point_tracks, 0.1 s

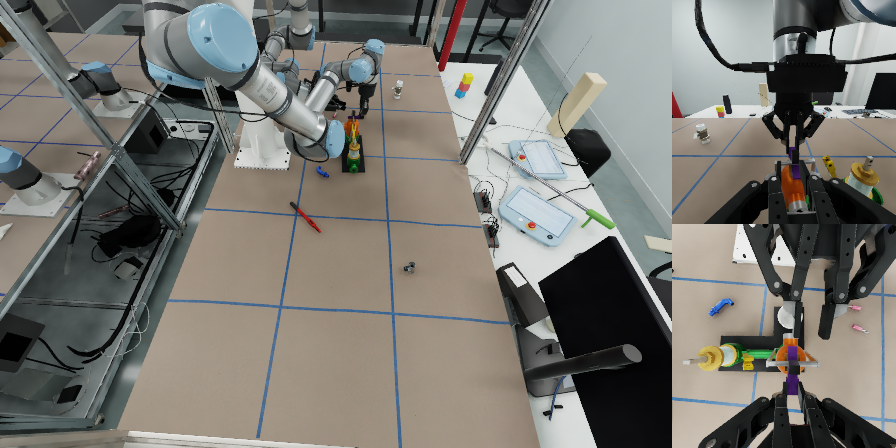R 123 -524 1378, -10 55 83, -1 -83 56, 20. L 34 -559 1354, 93 23 29, -3 83 -56, 30. Camera 1009, 1 -56 -83
0: (366.2, 92.0, 1.279)
1: (361.8, 117.9, 1.367)
2: (361.3, 112.8, 1.389)
10: (319.2, 97.0, 1.319)
11: (343.2, 109.1, 1.340)
12: (343.3, 102.9, 1.368)

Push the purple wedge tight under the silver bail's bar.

0: (365.0, 92.1, 1.280)
1: (360.3, 116.7, 1.373)
2: (360.1, 114.1, 1.385)
10: (319.3, 97.0, 1.319)
11: (343.2, 109.2, 1.340)
12: (343.4, 102.9, 1.368)
